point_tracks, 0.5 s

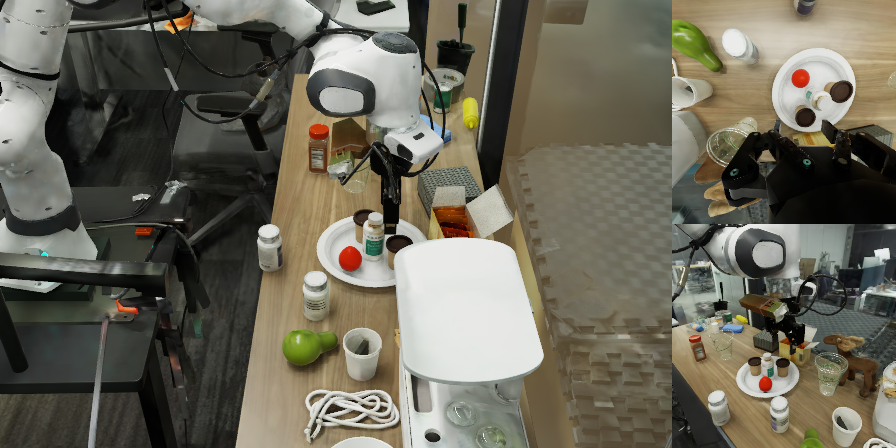R 96 -10 1379, 2 78 63, 5 -63 78, 67. Camera 973, 0 -79 -61
0: (391.7, 162.9, 1.303)
1: (390.2, 234.3, 1.345)
2: (389.8, 203.7, 1.413)

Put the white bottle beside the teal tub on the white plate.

0: (318.3, 210.1, 1.246)
1: (318.0, 283.5, 1.285)
2: (320.4, 249.9, 1.354)
